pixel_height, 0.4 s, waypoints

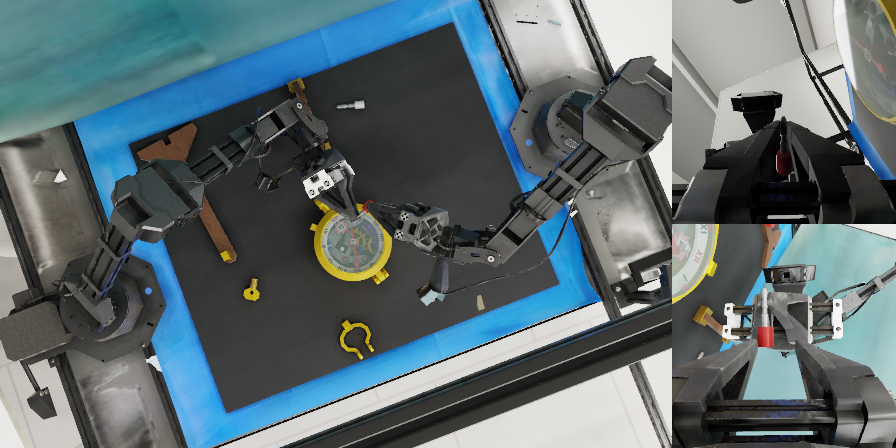R 67 1176 114, -89 32 33, -37 -92 -12, 29. L 24 1204 108, 50 10 -86, 26 93 26, 4. Camera 1361, 0 100 8, 100 0 0

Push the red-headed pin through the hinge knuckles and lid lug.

R383212179501499497501 L353216160500500498496
